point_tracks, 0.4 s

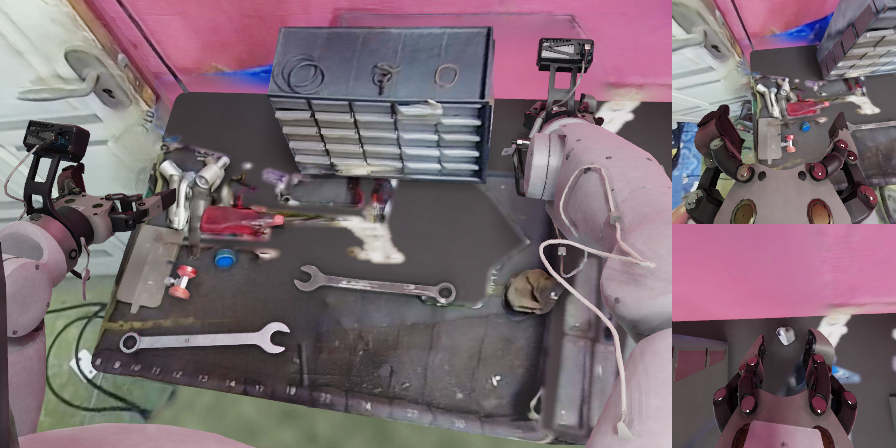R 336 -172 941, 25 -45 86, 97 10 -23, 54. L -269 -50 824, 31 -47 82, 95 14 -28, 121. Camera 871, -18 -41 -89
0: (565.6, 135.8, 0.838)
1: (534.4, 108.2, 0.950)
2: (586.2, 110.9, 0.933)
10: (70.7, 230.2, 0.726)
11: (178.0, 192.9, 0.805)
12: (86.0, 179.6, 0.844)

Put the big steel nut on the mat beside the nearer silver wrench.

0: (563.7, 136.4, 0.858)
1: (532.8, 109.5, 0.969)
2: (584.4, 112.2, 0.953)
